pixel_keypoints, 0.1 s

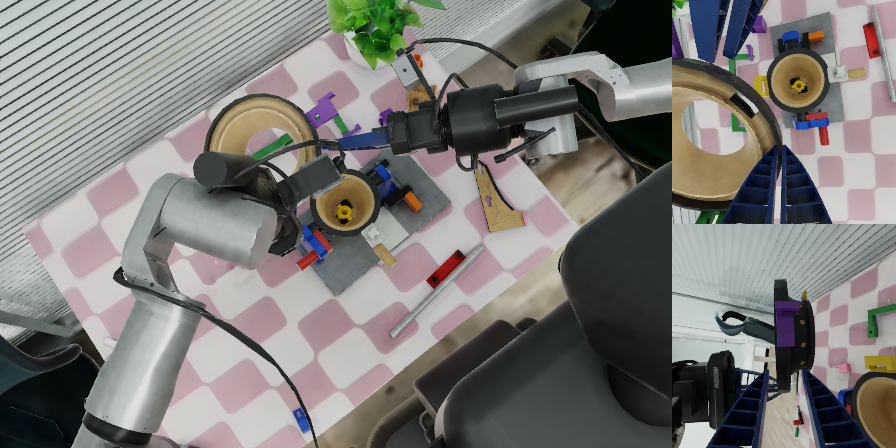R -2 -107 899, -96 12 24, 23 -7 97, 33. L -69 -25 906, 22 -7 97, 52 85 -6, 4. Camera 1120, 0 -25 -97

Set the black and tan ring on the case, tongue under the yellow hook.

R571369503482387501492390505 L423481500455483500448465500
